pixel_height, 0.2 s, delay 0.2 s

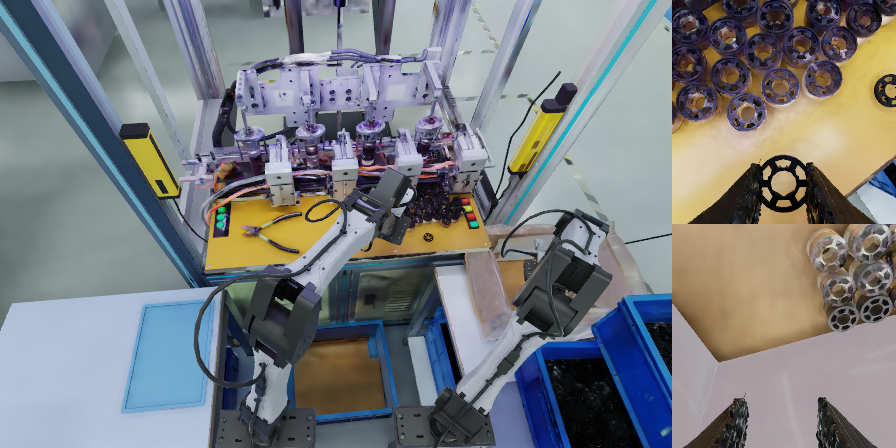R 505 884 388, -2 98 -22, 95 -4 -30, 36. L 136 750 506, 33 84 44, 85 -6 -52, 23. Camera 1015, 0 82 57, 100 0 0

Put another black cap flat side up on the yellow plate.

R539309081485534497499 L384232256497500511495
